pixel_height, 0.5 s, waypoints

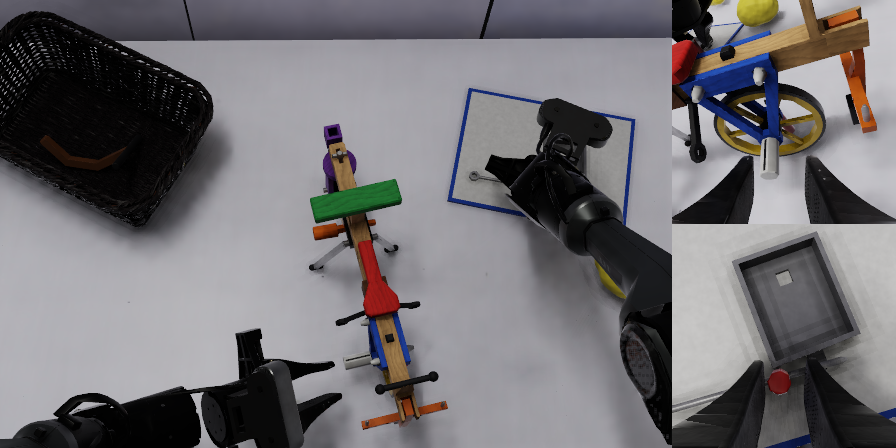R 261 902 450, 27 85 45, 89 -3 -46, 20. L -13 839 191, 81 44 38, 22 38 -90, 27. Camera 931, 0 92 40, 100 0 0

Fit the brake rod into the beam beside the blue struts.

R548181030501500500501 L317376070511499504501
